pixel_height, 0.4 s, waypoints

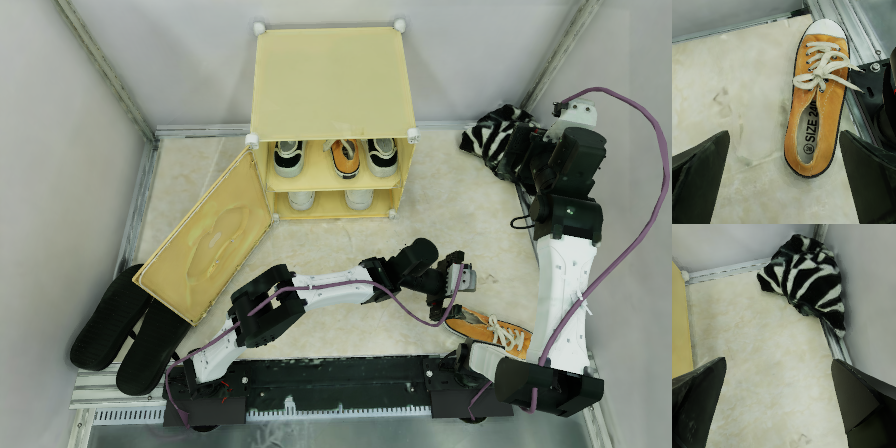R 386 622 485, 21 37 91, 97 1 -23, 85. L 290 866 273, 94 29 -17, -19 6 -98, 85. Camera 996, 0 88 47, 100 0 0

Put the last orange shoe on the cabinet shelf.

R531155374500500500501 L466324022491524502501
